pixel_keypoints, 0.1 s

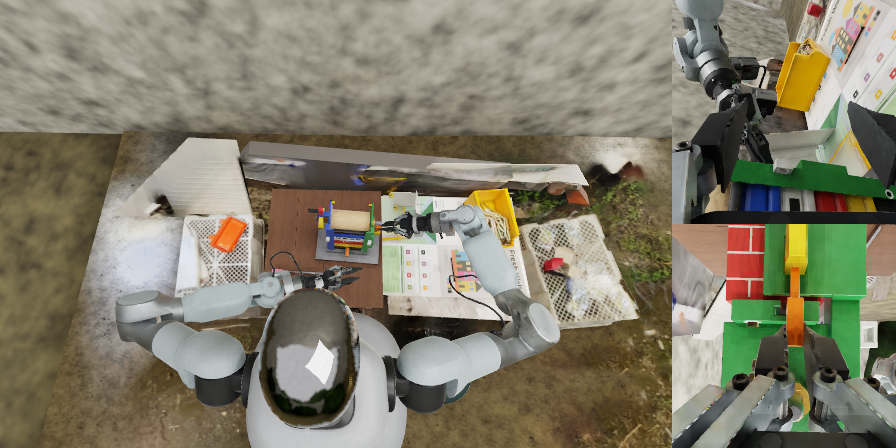R 155 13 1202, -86 9 50, -9 94 -33, 10. L 73 164 1121, 96 -18 20, -6 58 81, 63. Camera 1337, 0 -33 -94

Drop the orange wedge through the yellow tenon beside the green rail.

R575502508544503506543511509 L487585500521583503524564496
